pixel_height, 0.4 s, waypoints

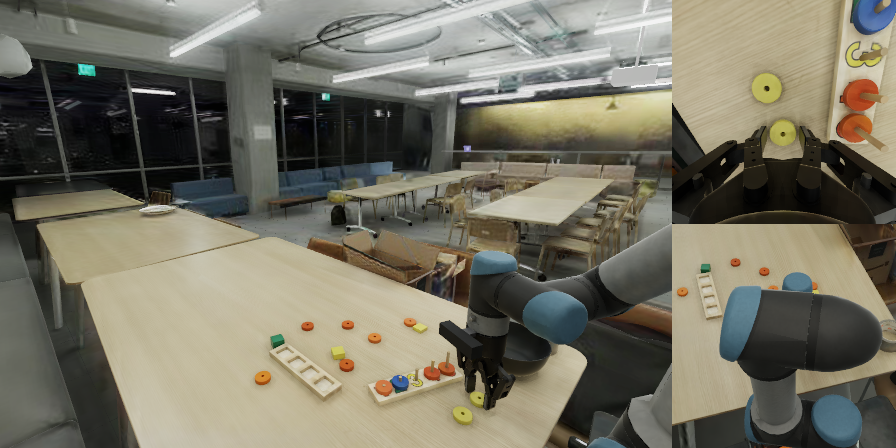R 292 515 572, 0 100 -1, -35 1 94, 43. Camera 539, 0 25 97, 100 1 0

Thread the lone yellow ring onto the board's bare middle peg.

R477388042501499500530
